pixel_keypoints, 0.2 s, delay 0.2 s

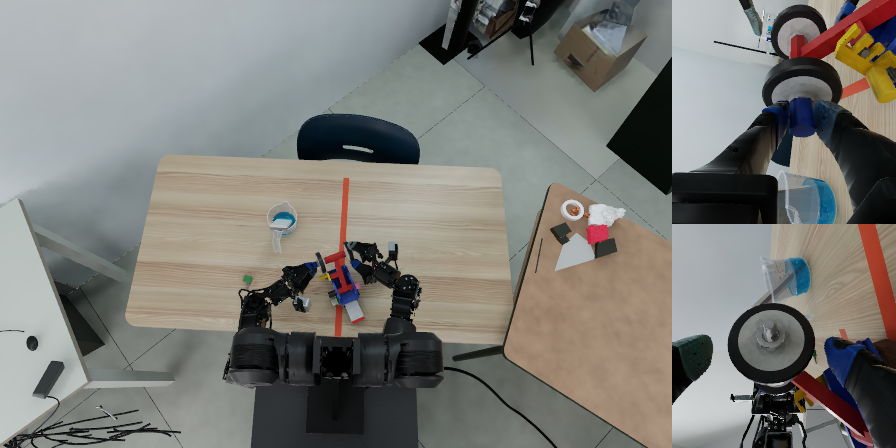R 48 86 1249, -76 -47 44, 10 60 80, 82. L -68 128 1236, 79 -54 28, 10 56 82, 17. Camera 1324, -1 -35 -94

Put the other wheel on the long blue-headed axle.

R555581492521533491523563496 L443602500478568494476563506
